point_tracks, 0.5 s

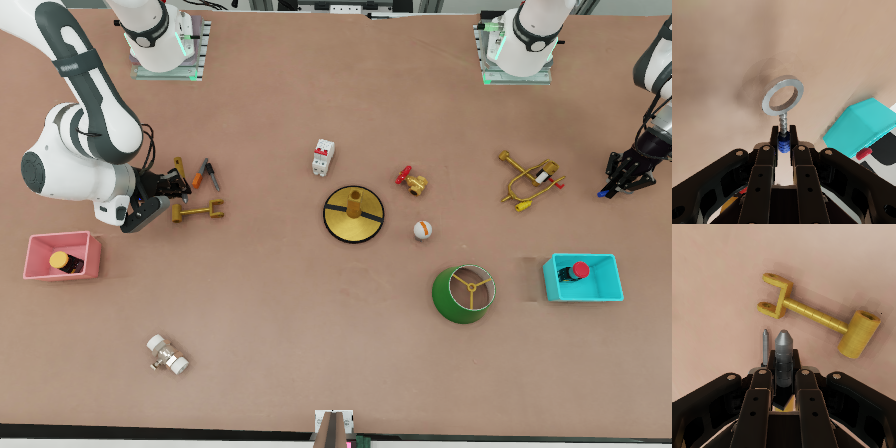R -376 -80 1038, 41 4 91, -79 50 34, 15. L 699 -83 1079, -45 74 50, 21 63 -75, 14. Camera 1027, 0 -34 -94
0: (143.6, 185.9, 0.929)
1: (188.7, 187.9, 1.032)
2: (179.2, 195.4, 1.044)
10: (646.5, 153.1, 1.019)
11: (613.1, 195.6, 1.066)
12: (604.0, 188.2, 1.091)

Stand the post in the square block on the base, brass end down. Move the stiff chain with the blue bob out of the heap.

0: (144.3, 186.6, 0.930)
1: (187.3, 190.1, 1.036)
2: (181.9, 194.4, 1.043)
10: (645.4, 159.3, 1.034)
11: (610.6, 199.5, 1.085)
12: (605.4, 195.1, 1.100)
